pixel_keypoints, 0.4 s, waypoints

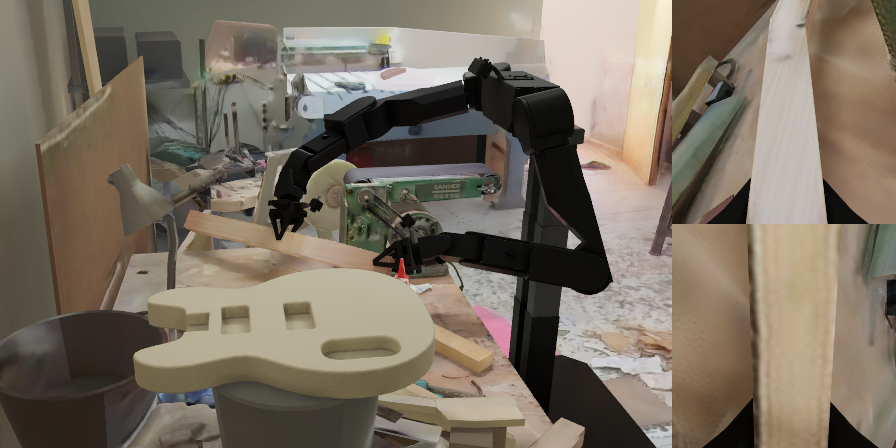R -142 37 1916, -14 94 -32, -51 -35 -79, 28. L 106 96 1754, -93 24 28, 34 32 88, 30. Camera 803, 0 -94 -34

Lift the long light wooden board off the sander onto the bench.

R453486507449549501445546512 L594572522548592509546589525
